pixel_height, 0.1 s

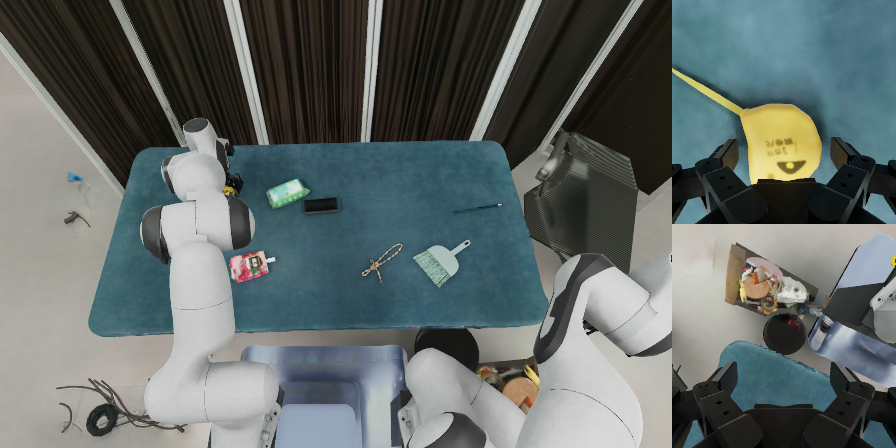R 527 910 241, -4 100 -1, -89 -4 -45, 85. L -402 1190 804, 0 100 0, 99 0 -15, 85. Camera 1209, -1 87 49, 100 1 0

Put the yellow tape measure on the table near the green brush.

R579329299 L225191018500500500458
